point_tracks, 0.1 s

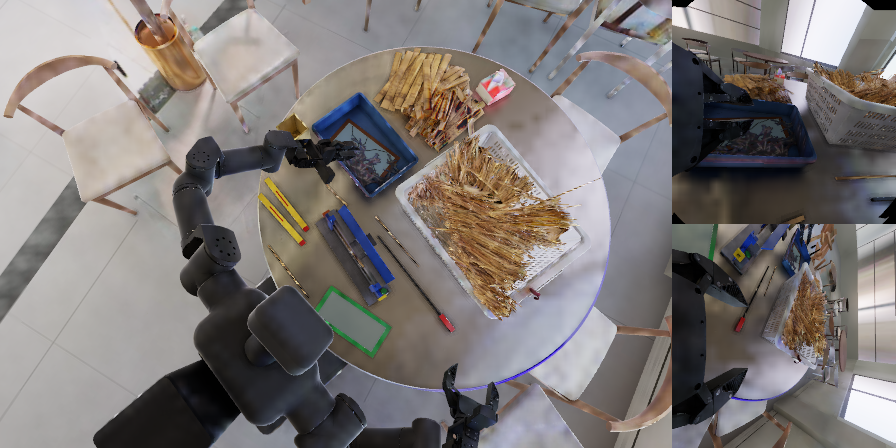R 411 428 1123, 38 -61 70, 89 45 -9, 108. L 67 -270 1408, 81 -15 56, -38 59 71, 27. Camera 1450, 0 -20 -98
0: (470.0, 408.1, 1.039)
1: (455.8, 359.0, 1.129)
2: (495.8, 380.3, 1.117)
10: (327.2, 152.1, 1.340)
11: (351.4, 155.3, 1.424)
12: (356.8, 145.9, 1.391)

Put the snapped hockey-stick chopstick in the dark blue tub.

10: (326.8, 151.9, 1.338)
11: (351.2, 155.1, 1.422)
12: (356.4, 145.9, 1.389)
